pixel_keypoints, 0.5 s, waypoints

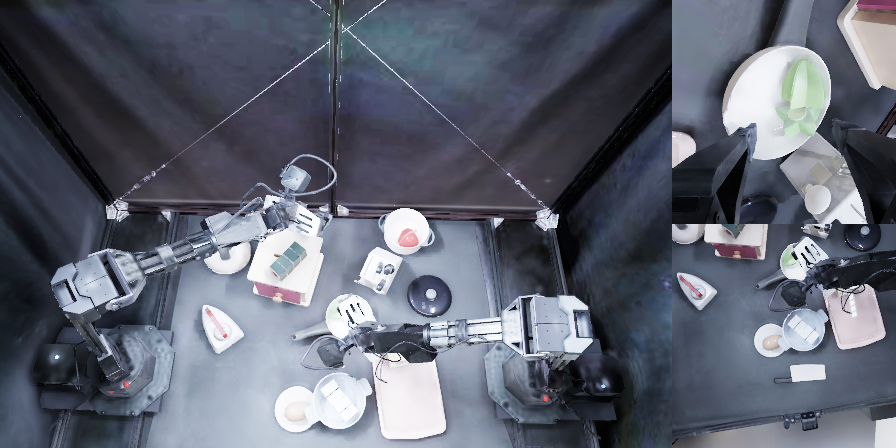R 38 223 1199, -26 -1 97, -47 -87 -13, 59. L -47 -29 1198, 53 -17 83, -82 -37 44, 66. Camera 1242, 2 -45 -89

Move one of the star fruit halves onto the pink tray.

R531648505520655505504610501 L449494500465471501496493498
